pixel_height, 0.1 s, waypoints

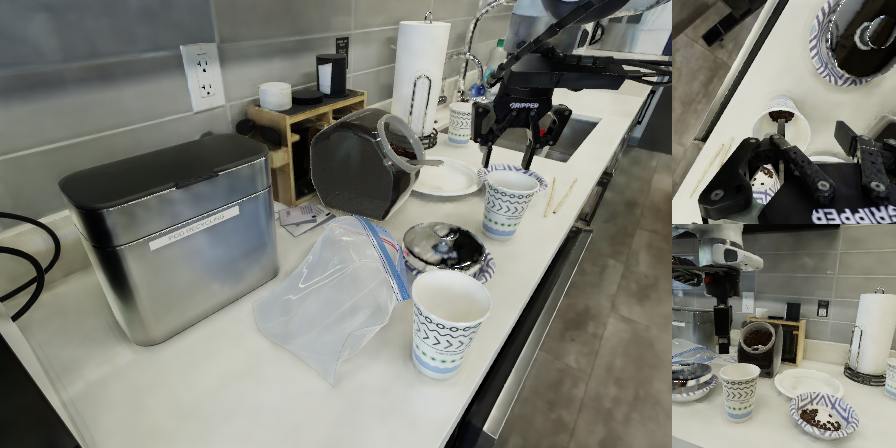R 285 246 575, 1 100 3, -99 1 12, 61. Camera 408, 0 54 84, 100 -1 0

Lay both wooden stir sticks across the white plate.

R538149161498516502499
